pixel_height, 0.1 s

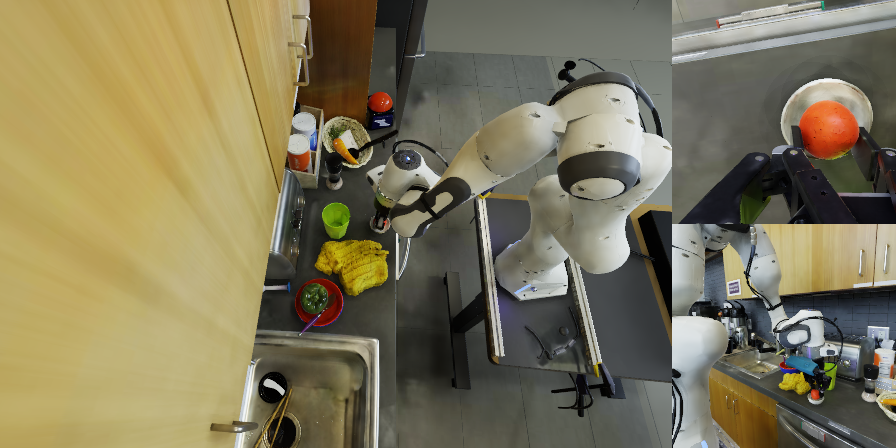R 132 1054 546, -10 99 3, -25 0 -97, 40. Camera 1226, 0 89 45, 100 1 0

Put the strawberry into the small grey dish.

R378221171500500500460
